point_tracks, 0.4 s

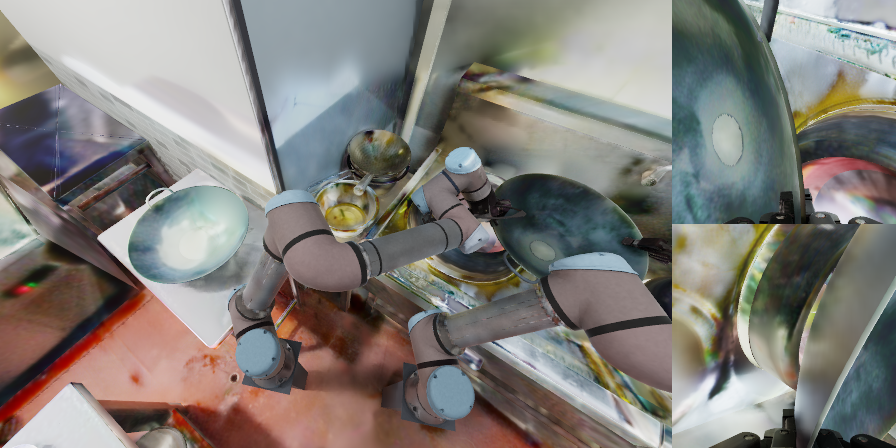R 904 56 833, -33 -31 89, -76 -48 -45, 8. L 510 -8 875, 62 50 60, -77 24 60, 7. Camera 1027, 0 -56 -83
0: (687.1, 258.7, 0.726)
1: (630.3, 244.3, 0.839)
2: (627.8, 240.2, 0.827)
10: (482.4, 201.0, 0.803)
11: (488.6, 222.5, 0.884)
12: (498.0, 220.5, 0.867)

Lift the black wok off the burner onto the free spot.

0: (693.0, 271.7, 0.720)
1: (635.5, 254.5, 0.833)
2: (633.8, 251.5, 0.824)
10: (487.3, 207.6, 0.812)
11: (494.6, 228.7, 0.888)
12: (501.5, 227.5, 0.876)
